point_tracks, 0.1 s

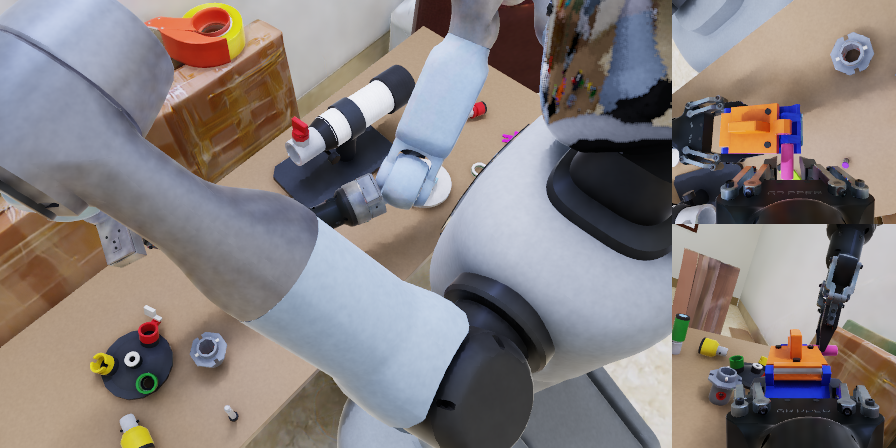R -148 47 914, -91 41 -6, -41 -90 13, 60. L -211 29 883, 33 27 90, -88 44 19, 26. Camera 1415, 0 -51 -86
0: (313.3, 222.6, 0.920)
1: (258.3, 273.0, 0.908)
2: (239.8, 230.3, 0.919)
10: (161.9, 221.6, 0.774)
11: (196.2, 247.3, 0.887)
12: (219.3, 235.3, 0.878)

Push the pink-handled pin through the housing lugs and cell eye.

0: (313.4, 222.5, 0.921)
1: (253.6, 262.0, 0.911)
2: (244.6, 241.1, 0.916)
10: (164.6, 222.0, 0.779)
11: (198.2, 247.7, 0.892)
12: (221.5, 235.7, 0.883)
